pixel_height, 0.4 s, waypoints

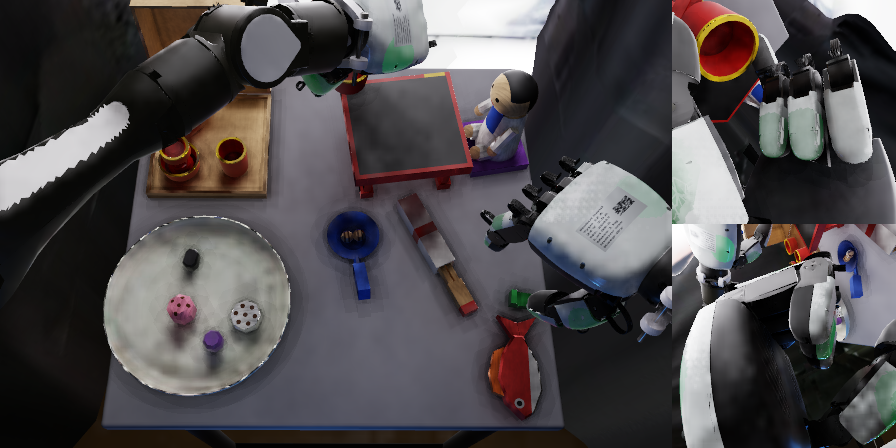R 173 573 215, -69 69 -20, 55 33 -76, 49, tips 36 107 75, 38 33 82, 11 74 12, 24 73 -4, 37 72 -19. L 16 581 451, 4 100 -9, 87 1 49, 44, tips 49 -108 61, 49 -39 65, 29 -76 1, 46 -71 -7, 57 -73 -27. Camera 702, 0 91 41, 100 0 0

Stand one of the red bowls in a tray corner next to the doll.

R520270129500500500507t500499500i500502500 L401064129501499500485t500500500
